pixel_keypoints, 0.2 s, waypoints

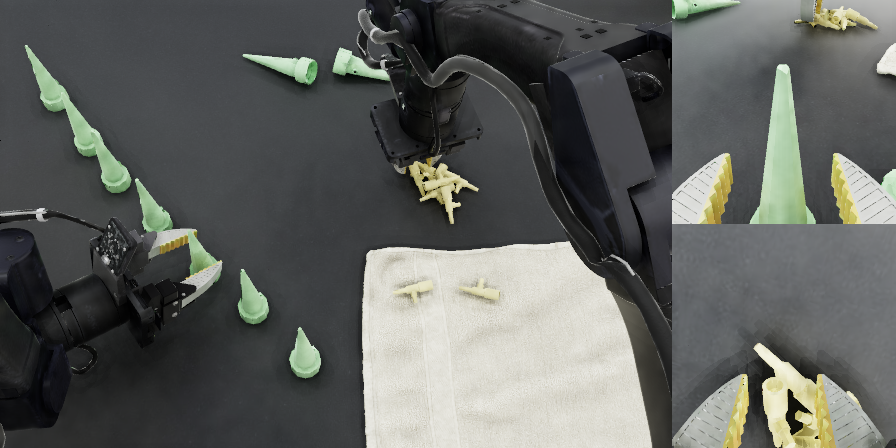R 90 -72 829, -1 41 91, 95 -27 13, 27. L -141 32 749, 78 -39 49, 60 69 -40, 41. Camera 716, -2 -48 -88

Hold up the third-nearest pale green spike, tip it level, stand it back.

R596317507560414505602397506 L255625502382583500348515503
